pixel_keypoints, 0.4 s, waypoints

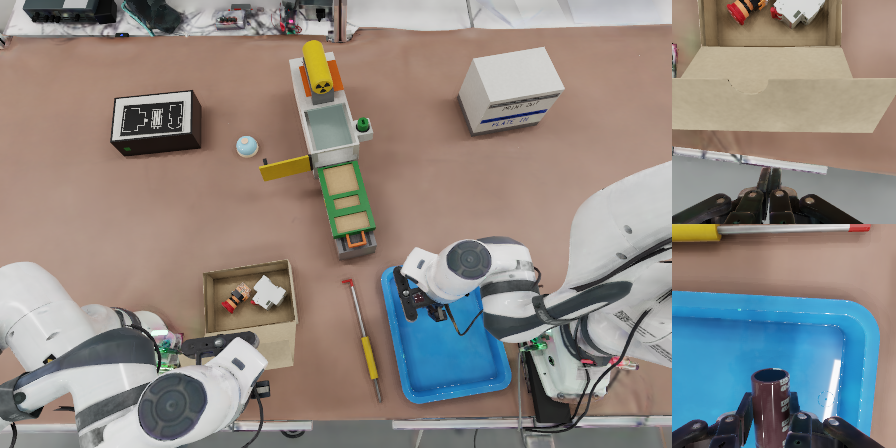R 221 182 986, 1 35 94, -24 -91 34, 29. L -175 323 764, 1 35 94, 99 -14 4, 0. Camera 1053, -1 -35 -94

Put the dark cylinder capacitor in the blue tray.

R599595504591615509587603498 L396755511415749509407751510
